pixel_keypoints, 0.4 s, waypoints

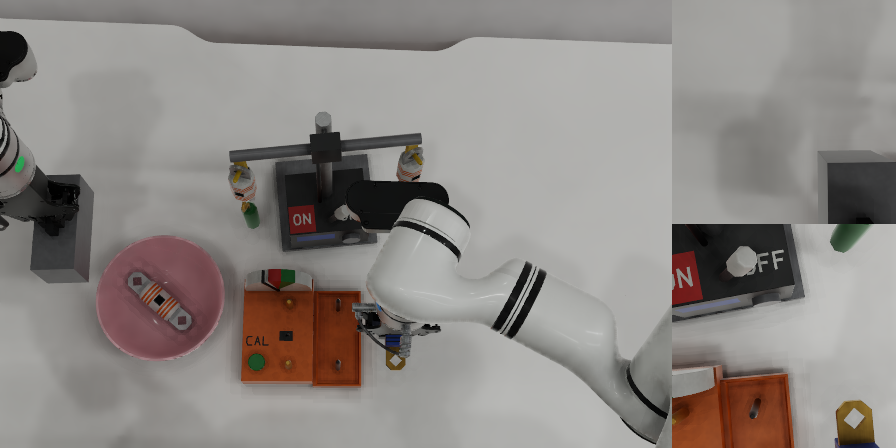R 67 119 983, 0 31 95, 100 1 0, 23. L -301 -7 919, 0 31 95, 100 -3 0, 9. Camera 1057, 0 -31 -95

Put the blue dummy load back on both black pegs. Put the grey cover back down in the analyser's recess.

R537619495523654496541655496 L217487465263542470244542470
